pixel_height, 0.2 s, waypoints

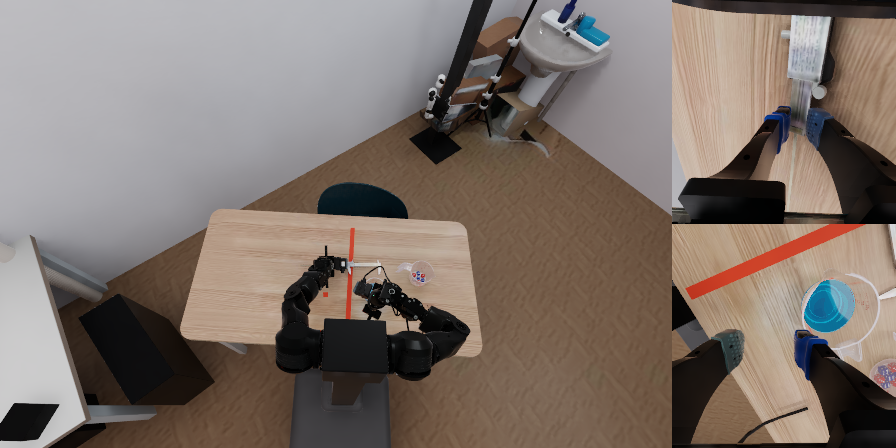R 127 1197 319, -19 98 10, 44 -1 90, 43. L -29 1326 518, 8 90 43, 3 43 -90, 16. Camera 1347, 0 88 47, 100 0 0

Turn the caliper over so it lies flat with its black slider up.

R371304150500500500499 L329265021501500499484
